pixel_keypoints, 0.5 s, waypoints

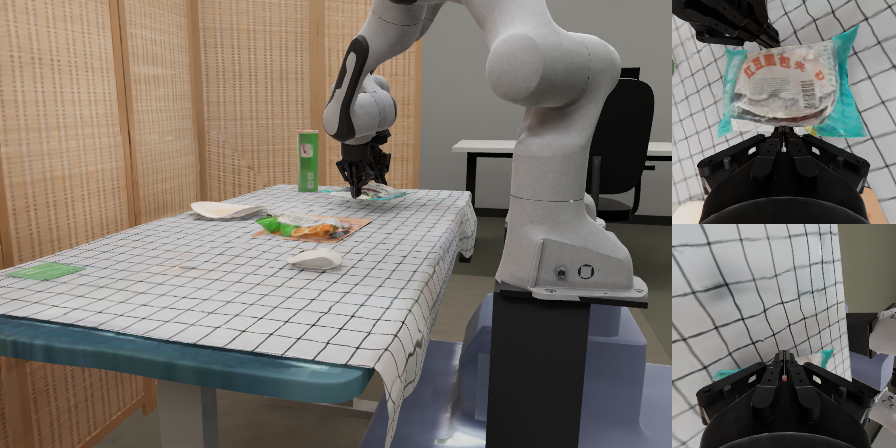R 135 -116 1703, 37 92 -11, 68 -35 -65, 1. L 54 -89 1584, 3 85 52, 71 34 -61, 1. Camera 286, 0 -98 -20

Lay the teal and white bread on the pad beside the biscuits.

R514384444530443445533440448 L515384456518447463514444459
